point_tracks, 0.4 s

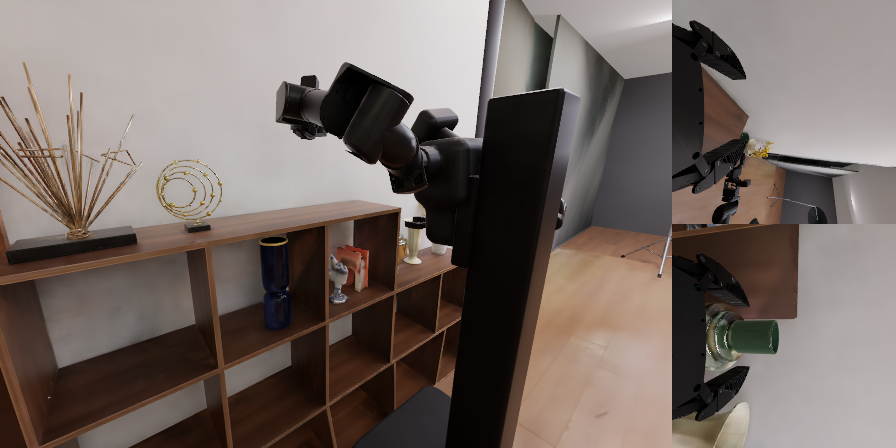R 354 -14 1396, -83 -11 54, 55 -20 81, 105. L -36 -311 995, 26 -5 96, 96 7 -26, 105. Camera 614, 0 -97 -24
0: (431.3, 223.9, 1.331)
1: (402.4, 223.7, 1.345)
2: (411.1, 218.8, 1.446)
10: (314.6, 127.2, 0.880)
11: (342.9, 136.5, 0.979)
12: (309.4, 137.0, 1.012)

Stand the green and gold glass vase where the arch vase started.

0: (431.6, 225.0, 1.331)
1: (402.6, 225.2, 1.346)
2: (411.4, 220.4, 1.447)
10: (314.6, 127.1, 0.880)
11: (342.9, 136.4, 0.979)
12: (309.4, 136.9, 1.012)
